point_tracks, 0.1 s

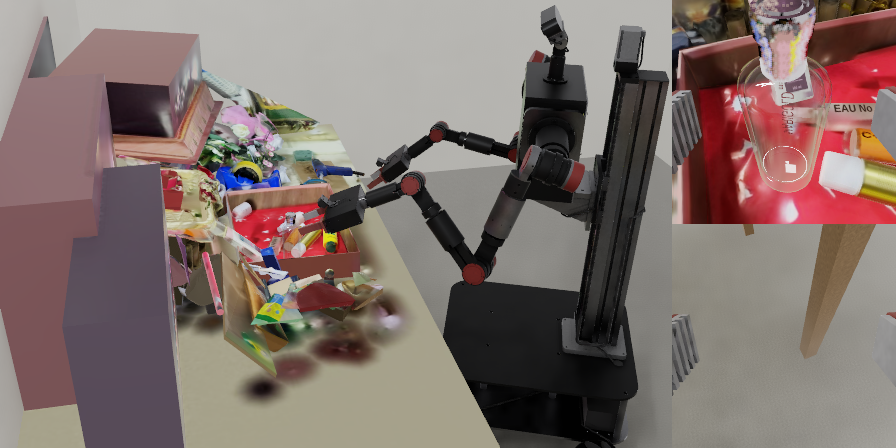R 132 -155 3044, -73 51 45, 19 -49 85, 70. L -77 -3 2209, -90 32 29, 11 -48 87, 70. Base. Camera 1212, 0 -87 -49
0: (398.4, 162.4, 2.990)
1: (371.0, 186.3, 3.006)
2: (374.9, 175.2, 3.083)
10: (348.1, 207.9, 2.175)
11: (308.6, 214.8, 2.248)
12: (303.9, 231.4, 2.170)
base: (0.000, 0.000, 0.000)

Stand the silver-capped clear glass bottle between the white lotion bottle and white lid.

0: (398.4, 162.3, 2.990)
1: (370.9, 186.2, 3.006)
2: (374.8, 175.1, 3.083)
10: (345.3, 210.8, 2.180)
11: (305.9, 217.6, 2.253)
12: (301.2, 234.3, 2.175)
